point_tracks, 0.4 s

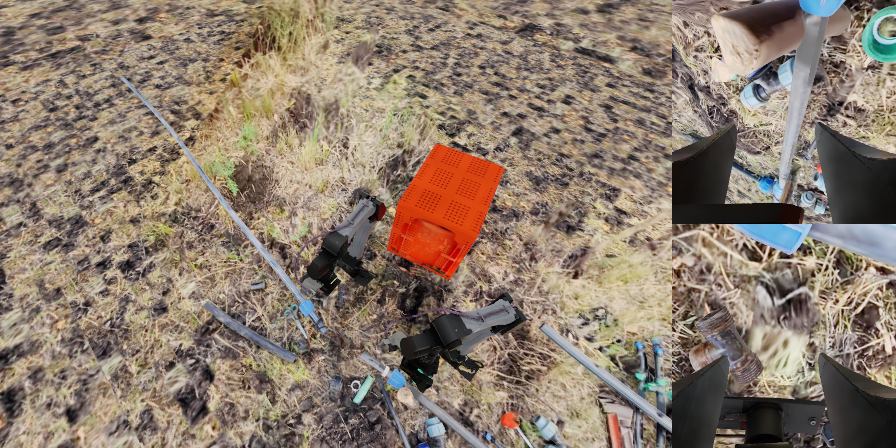R -52 251 1268, -27 78 56, -83 -49 29, 68. L 269 486 977, -23 81 54, 46 -40 79, 58. Camera 1324, 0 -59 -81
0: (330.9, 265.2, 1.201)
1: (332.2, 292.4, 1.255)
2: (314.4, 280.5, 1.280)
10: (438.4, 358.0, 0.912)
11: (425.6, 370.7, 1.008)
12: (419.6, 390.7, 0.946)

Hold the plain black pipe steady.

0: (335.5, 269.7, 1.217)
1: (339.9, 295.4, 1.275)
2: (320.1, 287.0, 1.292)
10: (451.0, 373.6, 0.907)
11: (436.3, 380.3, 1.012)
12: (428.4, 401.0, 0.954)
